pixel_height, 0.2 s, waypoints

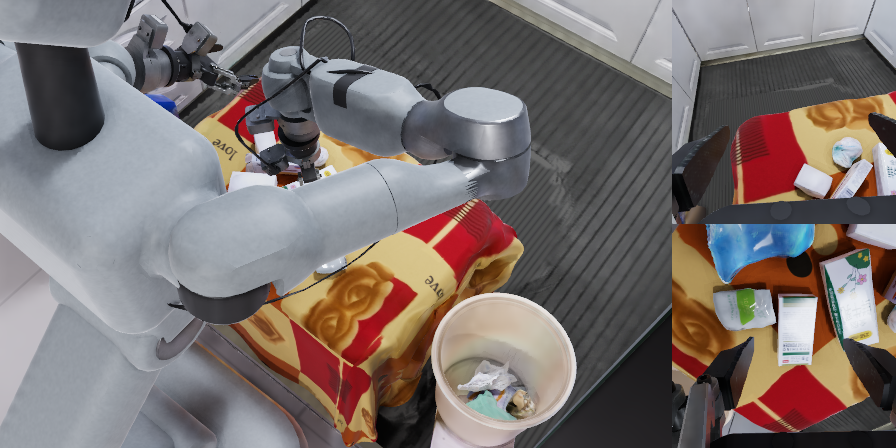R -40 1156 753, 11 99 1, -17 0 99, 73. L -175 1041 958, 61 57 55, 67 -1 -74, 100. Camera 1810, 0 86 51, 100 0 0

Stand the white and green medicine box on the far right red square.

R314190655500500499499 L241064769500500500501
